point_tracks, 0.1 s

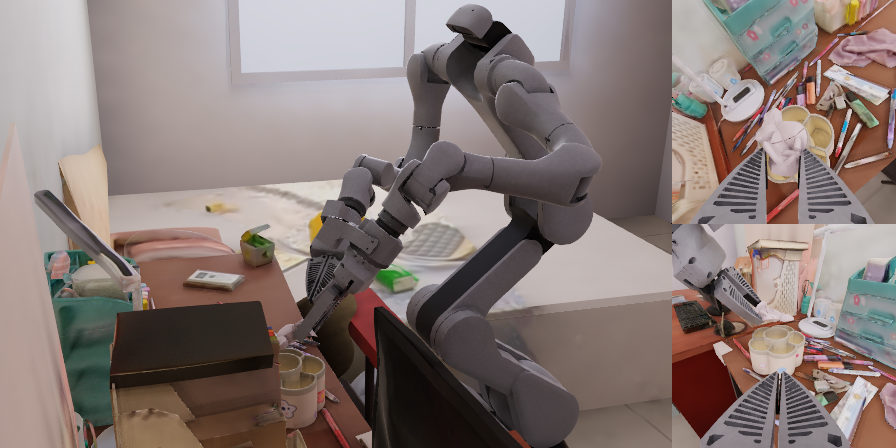R -47 152 1618, -30 71 -64, -94 -12 32, 2. L -54 196 1428, -60 78 15, 26 1 97, 43. Camera 835, 0 -94 -34
0: (331.1, 254.9, 1.695)
1: (318.4, 298.2, 1.615)
2: (308.4, 296.6, 1.622)
10: (346.0, 280.4, 1.410)
11: (311.3, 329.3, 1.458)
12: (301.2, 333.4, 1.398)

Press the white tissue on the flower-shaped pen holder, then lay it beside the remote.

0: (330.0, 262.2, 1.667)
1: (317.2, 306.4, 1.586)
2: (306.6, 304.7, 1.594)
10: (346.4, 280.9, 1.411)
11: (311.6, 329.8, 1.458)
12: (301.9, 333.8, 1.400)
